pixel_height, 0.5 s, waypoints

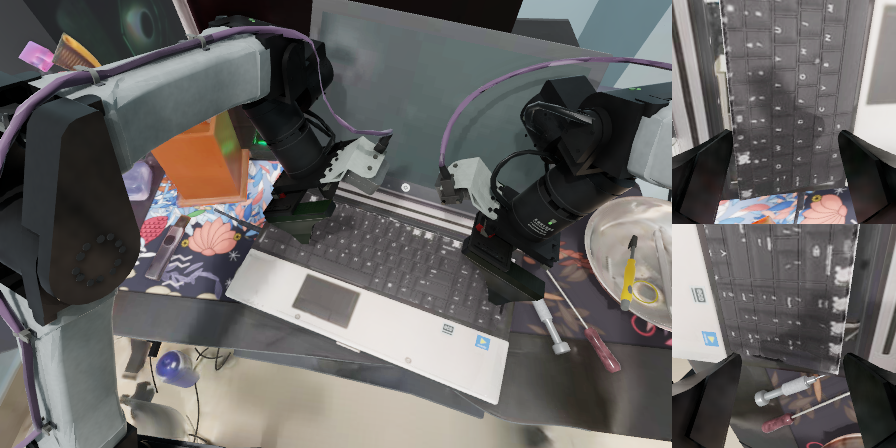R 189 480 202, -40 91 -4, 39 21 90, 83. L -53 483 299, 40 87 -30, -37 -15 -92, 87. Camera 547, -5 86 50, 100 6 0

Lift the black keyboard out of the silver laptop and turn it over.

R492294077505500499499 L310205107497499504500
